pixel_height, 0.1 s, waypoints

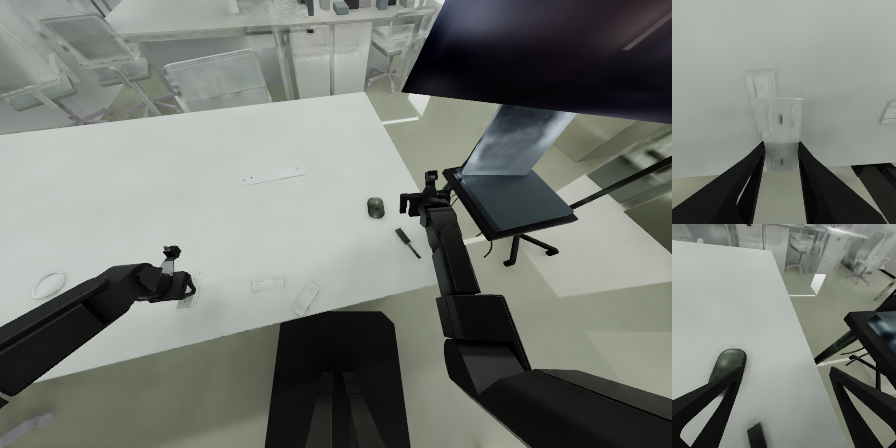R 285 504 395, 8 51 85, 99 -15 0, 99. L -434 583 95, 1 100 0, 99 -1 10, 38. Base. Camera 650, 1 87 49, 100 -1 0

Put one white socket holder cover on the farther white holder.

R418195147 L181294066500498500489 B500500500
